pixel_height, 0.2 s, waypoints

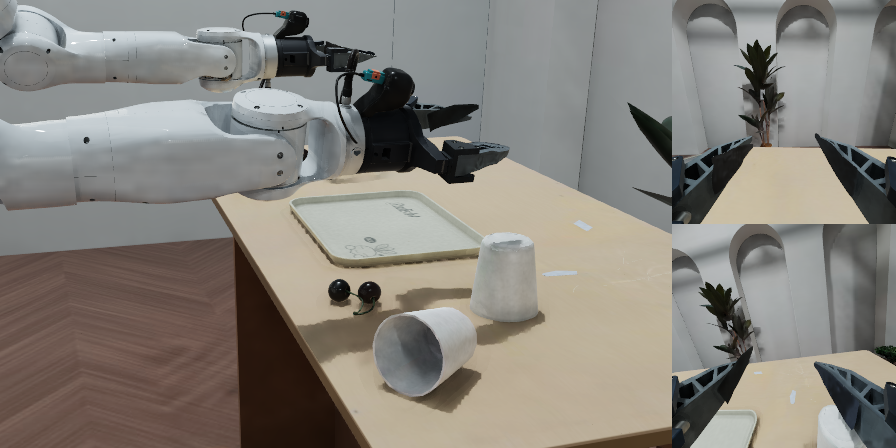R 168 192 986, 92 3 39, 38 22 -90, 80. L 41 179 1602, 95 1 31, 31 1 -95, 80. Camera 387, 0 30 96, 100 0 0

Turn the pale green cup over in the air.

R482148179483498519500
